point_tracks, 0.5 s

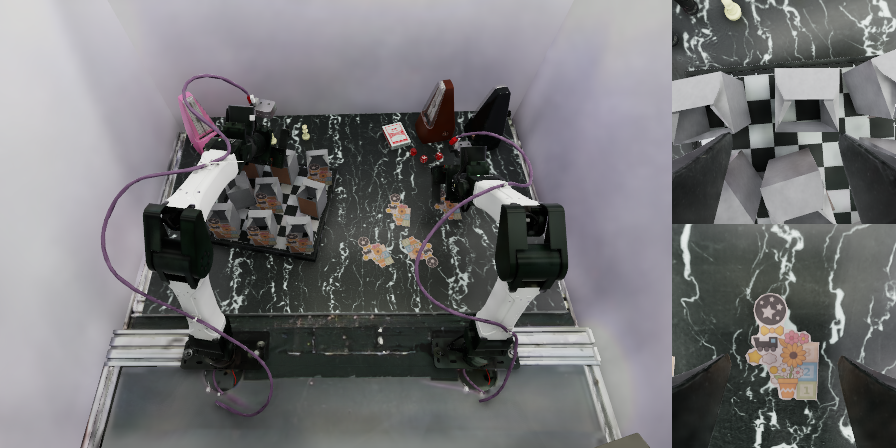R 328 -86 1067, 0 -17 99, 100 -6 -1, 87. L -186 -193 1021, 21 -30 93, 96 23 -15, 86. Camera 956, -3 -48 -88
0: (464.5, 198.3, 0.949)
1: (431.5, 195.2, 1.068)
2: (468.9, 193.1, 1.067)
10: (249.4, 160.0, 0.910)
11: (286.4, 157.8, 1.013)
12: (250.3, 150.2, 1.029)

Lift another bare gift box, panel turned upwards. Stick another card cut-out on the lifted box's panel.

0: (464.5, 198.4, 0.949)
1: (431.3, 195.2, 1.068)
2: (469.0, 193.1, 1.067)
10: (258.4, 150.7, 0.924)
11: (295.2, 148.0, 1.024)
12: (259.7, 139.1, 1.041)
